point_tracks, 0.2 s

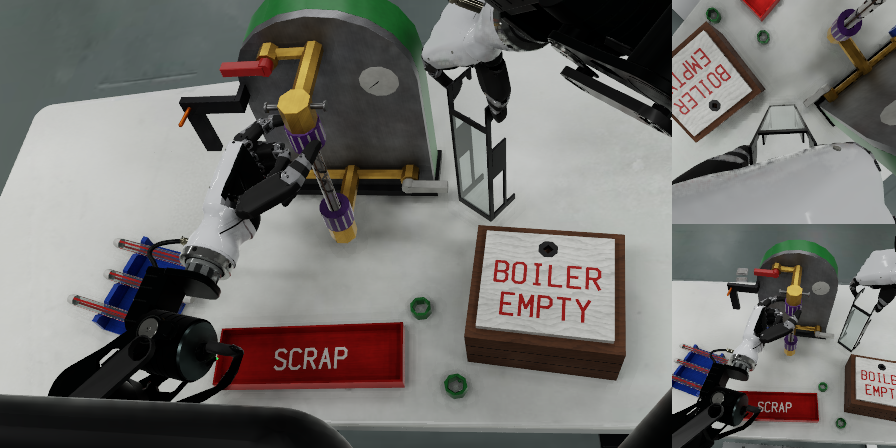R 141 -125 661, 12 61 78, -63 -57 53, 52, tips -42 116 190, -42 183 204, -49 122 151, -69 128 142, -89 134 133. L -33 -95 677, 71 -66 -25, -39 -67 63, 36, tips 37 93 198, 40 163 210, 44 111 154, 66 116 149, 87 119 142. Camera 714, -22 -54 -81
0: (481.7, -3.2, 0.567)
1: (501.6, 117.9, 0.642)
2: (449.2, 85.0, 0.680)
3: (-0.042, 0.116, 0.190)
4: (-0.042, 0.183, 0.204)
5: (-0.049, 0.122, 0.151)
6: (-0.069, 0.128, 0.142)
7: (-0.089, 0.134, 0.133)
10: (227.6, 209.4, 0.707)
11: (295.3, 118.0, 0.695)
12: (314.6, 149.0, 0.660)
13: (0.037, 0.093, 0.198)
14: (0.040, 0.163, 0.210)
15: (0.044, 0.111, 0.154)
16: (0.066, 0.116, 0.149)
17: (0.087, 0.119, 0.142)

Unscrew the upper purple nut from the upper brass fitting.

0: (492.6, -9.0, 0.571)
1: (505.5, 108.4, 0.650)
2: (464.3, 83.2, 0.680)
3: (-0.042, 0.115, 0.191)
4: (-0.042, 0.184, 0.204)
10: (227.4, 209.3, 0.708)
11: (297.3, 121.5, 0.691)
12: (312.0, 144.9, 0.664)
13: (0.037, 0.092, 0.198)
